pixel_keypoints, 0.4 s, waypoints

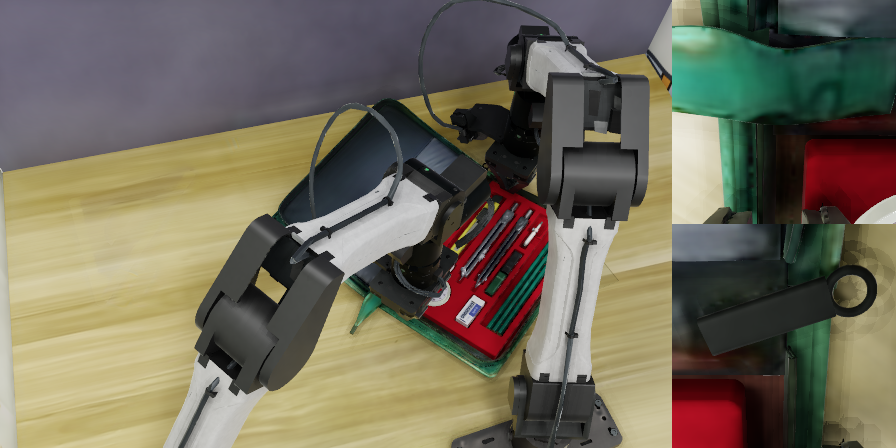R 256 -62 1211, 0 56 83, 58 -67 46, 14. L 96 105 1089, 1 55 83, 61 -67 43, 13. Camera 989, 0 -56 -83

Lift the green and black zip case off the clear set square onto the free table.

R690355500670446501680427499 L579548497578611495565634496
